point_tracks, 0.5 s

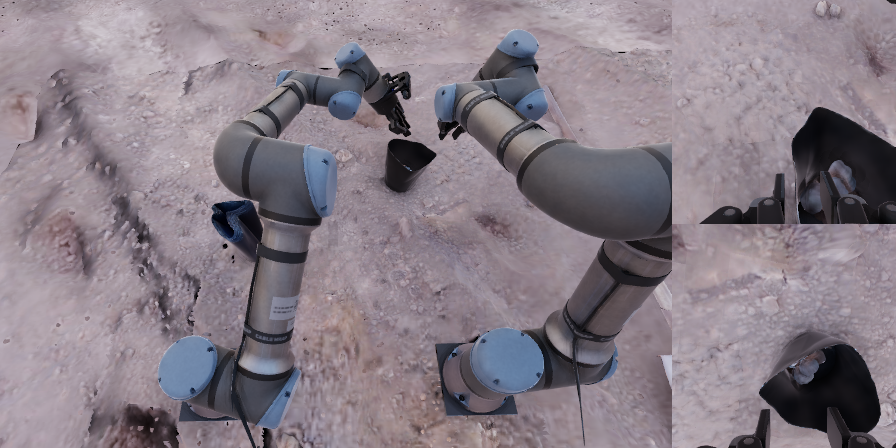R 320 -252 1067, -23 41 88, -96 8 -28, 42. L 219 -293 1168, 61 46 65, -7 85 -53, 28. Camera 1046, -2 -52 -86
0: (471.8, 106.3, 0.961)
1: (458.2, 135.1, 1.076)
2: (439.2, 135.5, 1.058)
10: (386.3, 103.9, 1.090)
11: (406.6, 135.1, 1.155)
12: (406.1, 124.1, 1.181)

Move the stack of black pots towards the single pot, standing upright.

0: (471.8, 106.2, 0.961)
1: (458.2, 135.1, 1.076)
2: (439.2, 135.4, 1.058)
10: (369.6, 98.8, 1.077)
11: (390.1, 130.5, 1.147)
12: (390.4, 118.9, 1.170)
